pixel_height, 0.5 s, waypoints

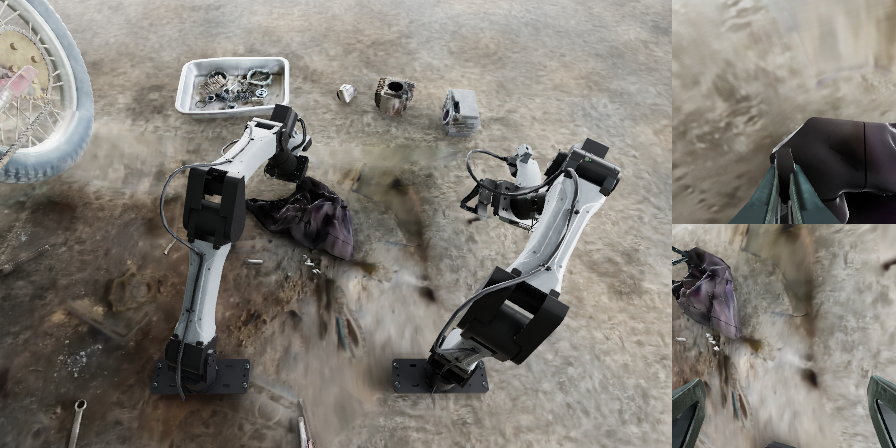R 311 653 463, -38 81 44, 91 42 1, 98. L -86 866 708, 25 94 24, 92 -16 -35, 9. Camera 923, 2 84 54, 100 -2 0

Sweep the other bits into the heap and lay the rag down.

R486209270500500500501 L245174047497456500491
